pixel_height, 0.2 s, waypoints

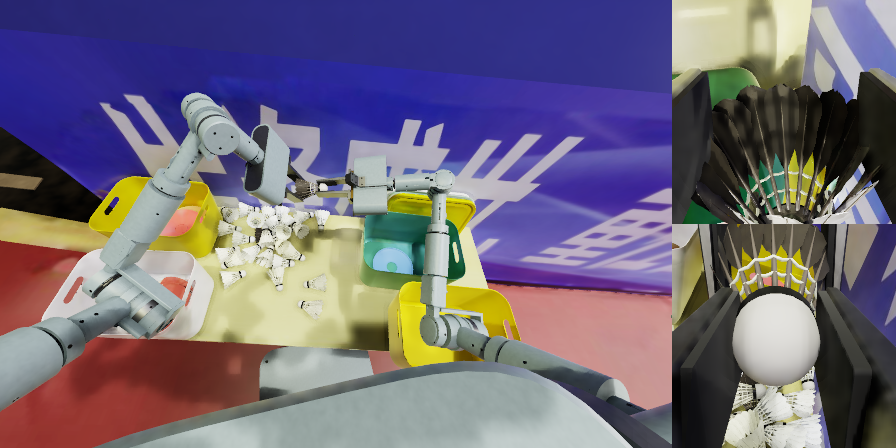R -9 479 414, -96 28 10, 2 -29 96, 25. L -75 491 416, 40 88 26, 3 -29 96, 51. Base. Head -11 58. Camera 850, 5 85 53, 100 -6 0

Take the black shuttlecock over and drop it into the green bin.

R322189371500500500498 L298190359500500500517 B500500500 E500500
